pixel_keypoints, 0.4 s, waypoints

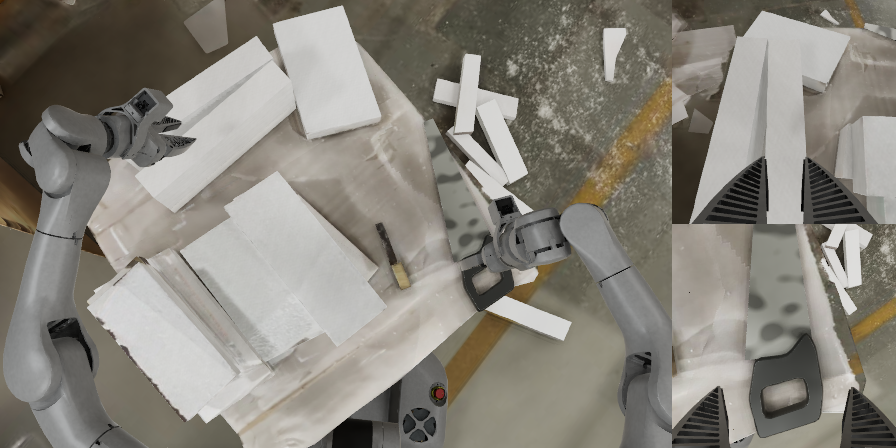R 331 72 1345, 0 16 99, 97 -26 4, 119. L -297 -174 1226, 31 -15 94, 66 75 -10, 36. Camera 1442, 0 -16 -99

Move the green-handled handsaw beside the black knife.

R670541500625562500685539500 L316363499362378499342344500
